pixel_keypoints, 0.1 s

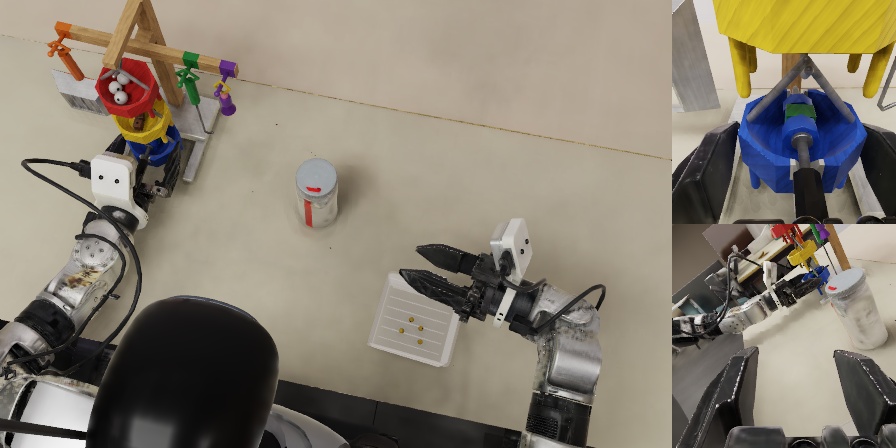R 89 45 881, -90 -36 24, 41 -51 76, 44. L -238 -104 1042, 24 -85 46, 97 23 -9, 64. Camera 992, 0 -35 -94

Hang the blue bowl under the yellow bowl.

R685625500570588498590537502 L283498500333386502302375498
